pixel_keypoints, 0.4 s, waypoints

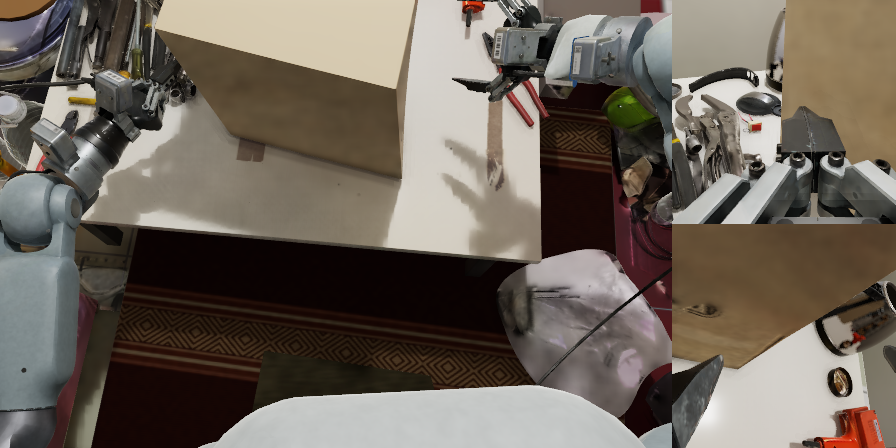R 164 -253 806, -70 -27 67, 0 -93 -38, 101. L -235 -242 875, 52 -76 39, 85 46 -25, 0. Camera 901, 0 -31 -95

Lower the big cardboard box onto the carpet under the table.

R696212495616278498616144497 L292331504350253501341246501
